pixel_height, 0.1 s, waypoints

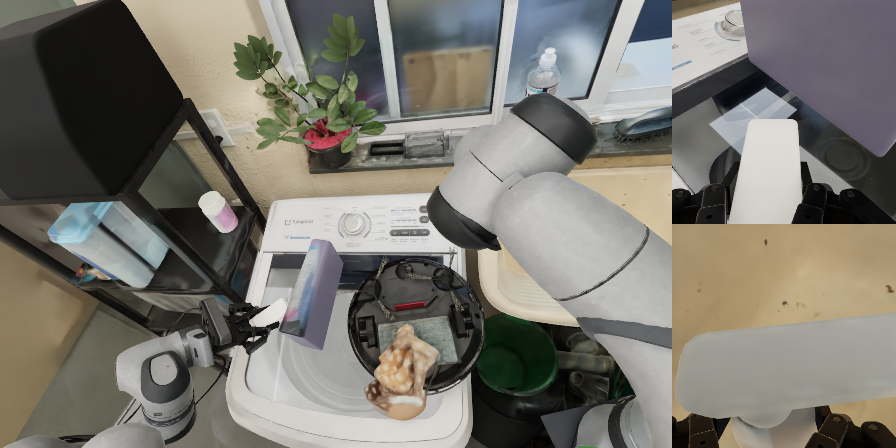R 434 920 579, 60 78 20, 31 1 -95, 70. L -374 816 389, 72 50 49, 51 11 -85, 49. Camera 998, -18 76 62, 97 23 0

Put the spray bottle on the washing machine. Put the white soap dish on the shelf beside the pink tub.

R567237094499500500460 L268315201501500499459
